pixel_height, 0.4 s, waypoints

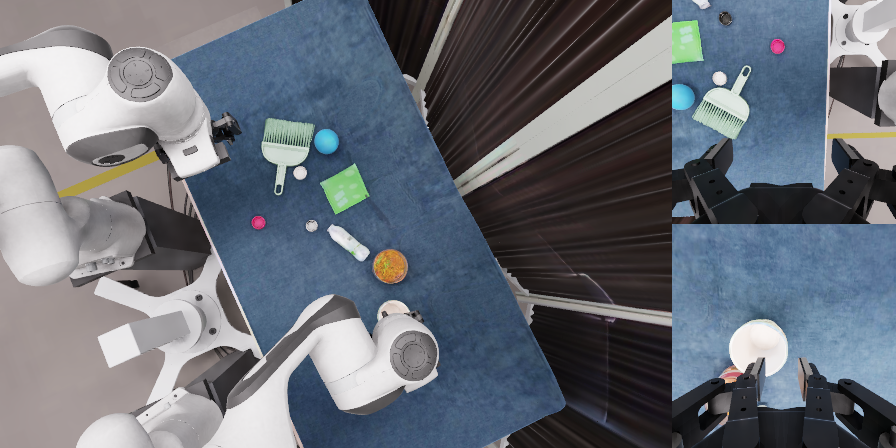R 106 996 -115, -1 100 0, -88 0 -48, 30. L -243 854 229, -4 100 0, -92 -3 -39, 85. Camera 1165, 0 99 10, 100 0 0

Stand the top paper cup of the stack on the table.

R392323158500500500501
